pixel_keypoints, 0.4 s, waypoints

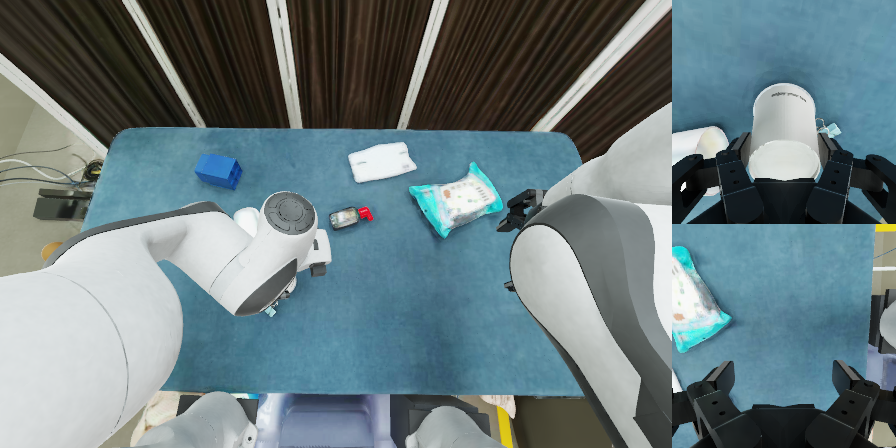R 269 51 479, 0 37 93, -6 93 -37, 85. L -134 117 697, -23 41 89, 19 91 -37, 58. Camera 775, 0 -36 -93

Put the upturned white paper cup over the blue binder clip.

L431589415430633430426583428
